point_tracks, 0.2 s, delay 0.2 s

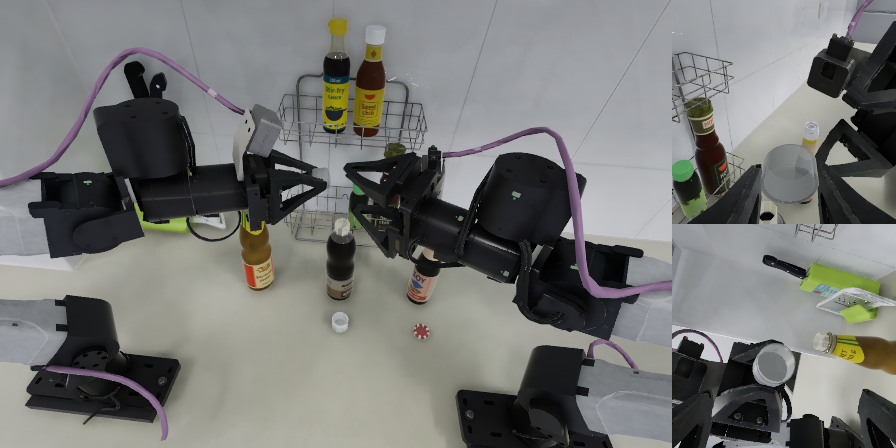R 28 -39 419, -82 -39 43, 15 57 81, 75. L -31 -58 427, 94 -14 32, 34 63 -70, 29. Camera 548, 4 -72 -69
0: (449.0, 230.4, 0.367)
1: (353.9, 166.2, 0.381)
2: (361.5, 215.2, 0.457)
10: (214.0, 189.3, 0.389)
11: (317.4, 189.8, 0.410)
12: (306.5, 169.3, 0.445)

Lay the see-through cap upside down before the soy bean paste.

0: (454.9, 217.5, 0.363)
1: (359.0, 151.4, 0.371)
2: (353.9, 214.7, 0.434)
10: (213.9, 189.1, 0.386)
11: (316.5, 183.0, 0.407)
12: (310.3, 169.2, 0.428)
